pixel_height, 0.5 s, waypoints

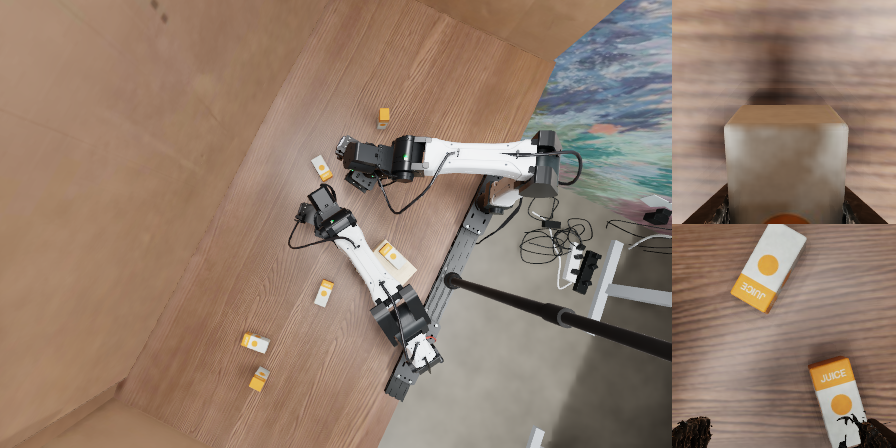R 57 811 205, -35 92 17, 50 3 87, 61. L -31 935 68, -20 98 8, 30 -1 95, 36. Camera 964, 0 100 7, 100 0 0

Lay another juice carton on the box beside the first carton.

R346171142496515499499 L339234092509515507490
